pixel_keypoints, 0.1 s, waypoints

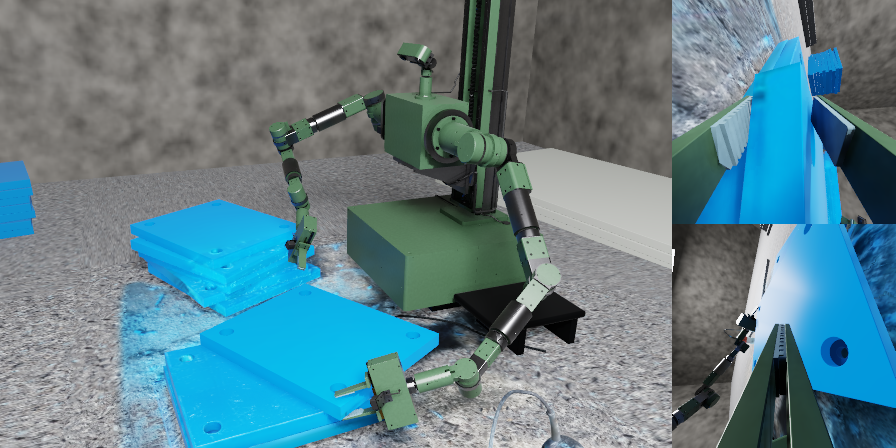R -106 128 1822, 3 67 -74, -38 70 61, 0. L 19 408 1338, -95 30 11, -31 -95 -9, 48. Camera 965, 0 -94 -34

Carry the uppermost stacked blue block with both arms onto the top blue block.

R466522500467559500465565500 L559749502507763503510778499
